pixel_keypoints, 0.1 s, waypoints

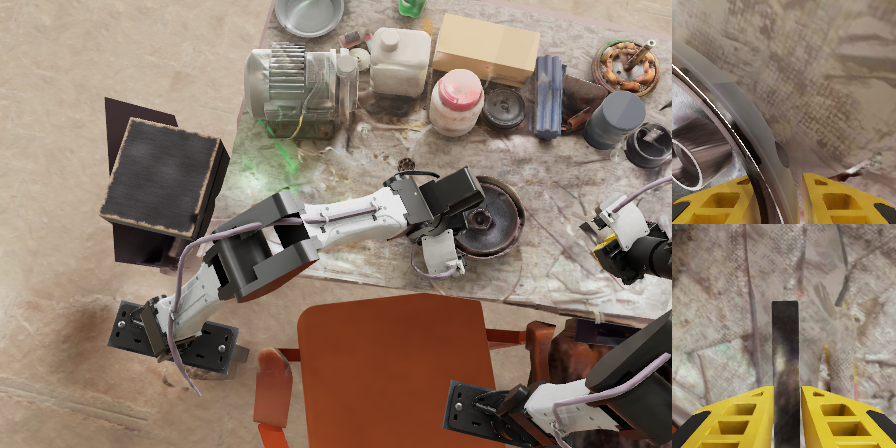R 454 38 1064, -24 -10 97, 80 -59 13, 13. L 196 5 1126, 41 15 90, -89 28 36, 18. Camera 1114, 0 -24 -97

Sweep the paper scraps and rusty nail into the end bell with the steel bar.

R819553504762542505772532503 L593484486606501485617496491
